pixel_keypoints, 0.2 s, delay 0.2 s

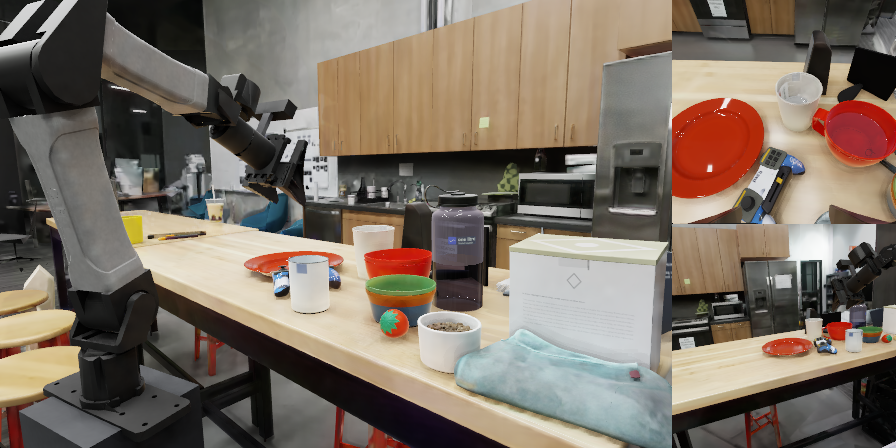R -96 -47 828, 56 40 72, 76 9 -64, 74. Camera 263, -3 -99 -13

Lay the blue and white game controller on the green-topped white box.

R408480588447509563468519546
